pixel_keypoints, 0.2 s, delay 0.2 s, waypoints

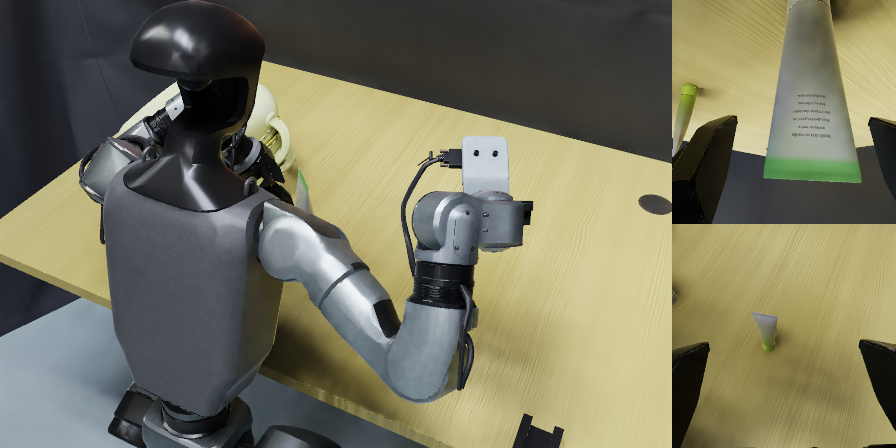R 166 -13 847, 7 -8 99, 100 6 -6, 82. L -83 -53 1112, 57 52 64, -27 -61 74, 71. Camera 818, 0 -76 -65

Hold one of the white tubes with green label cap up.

L418413538457449536470500535
